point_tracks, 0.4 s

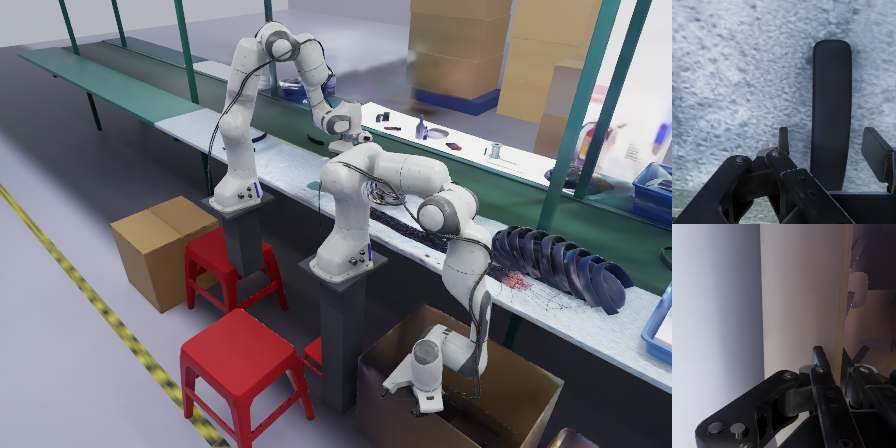R 287 591 1421, 13 73 67, 68 -56 47, 11. L 65 -215 2017, 1 84 55, -84 -29 45, 56. Camera 1675, 0 -84 -54
0: (426.3, 392.1, 1.341)
1: (423.4, 414.0, 1.414)
2: (429.2, 406.6, 1.428)
10: (350.8, 151.6, 1.951)
11: (343.3, 174.3, 2.034)
12: (357.9, 178.4, 1.999)

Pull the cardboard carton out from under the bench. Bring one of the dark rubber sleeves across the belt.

0: (428.1, 393.5, 1.338)
1: (422.2, 420.2, 1.402)
2: (435.5, 402.4, 1.435)
10: (350.9, 151.6, 1.951)
11: (343.4, 174.3, 2.034)
12: (357.8, 178.4, 1.999)
